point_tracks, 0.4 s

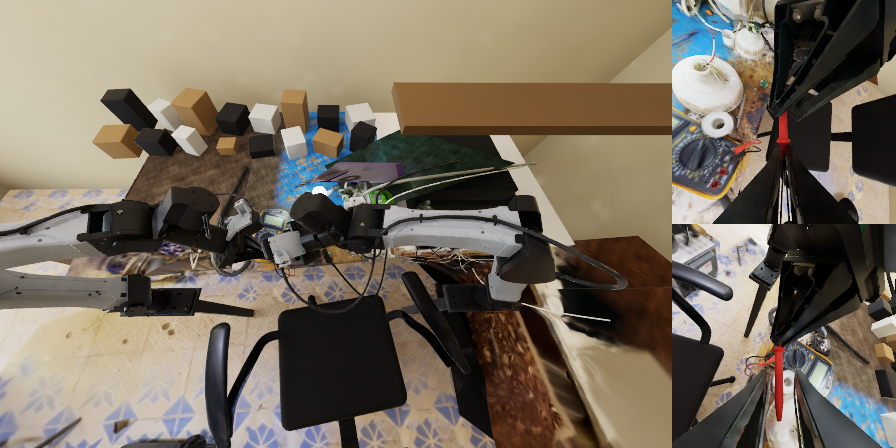R -137 60 497, -80 27 53, -33 -94 -2, 27. L -187 72 496, 69 35 63, 35 60 -72, 7. Camera 657, 1 -45 -89
0: (317.4, 236.4, 0.433)
1: (284.7, 256.5, 0.498)
2: (278.5, 239.1, 0.497)
10: (209.7, 237.8, 0.420)
11: (262.3, 256.3, 0.487)
12: (261.5, 248.8, 0.506)

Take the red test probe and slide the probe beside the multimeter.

0: (325.3, 235.5, 0.417)
1: (290.5, 256.8, 0.481)
2: (284.0, 238.7, 0.480)
10: (199.5, 243.1, 0.416)
11: (254.6, 253.7, 0.496)
12: (252.7, 248.7, 0.509)
